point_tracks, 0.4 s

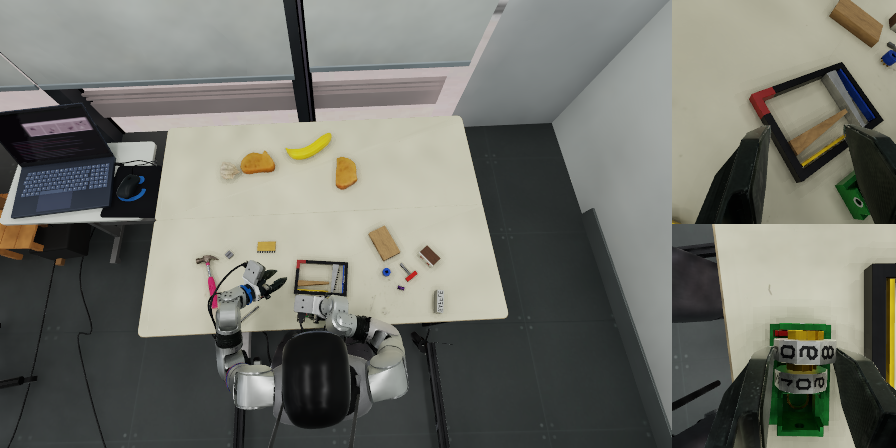R -77 265 1031, -49 27 83, 8 -93 35, 33. L -169 154 992, 66 -32 68, 75 38 -54, 42. Camera 1104, 0 -35 -94
0: (329.5, 307.2, 0.932)
1: (310.2, 318.5, 1.022)
2: (312.1, 300.8, 1.041)
10: (245.2, 294.6, 0.910)
11: (286.1, 280.8, 0.975)
12: (272.3, 271.1, 1.009)

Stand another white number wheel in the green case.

0: (330.6, 307.3, 0.936)
1: (311.5, 316.8, 1.029)
2: (313.0, 303.0, 1.043)
10: (245.1, 294.7, 0.910)
11: (286.2, 280.9, 0.975)
12: (272.2, 271.1, 1.009)
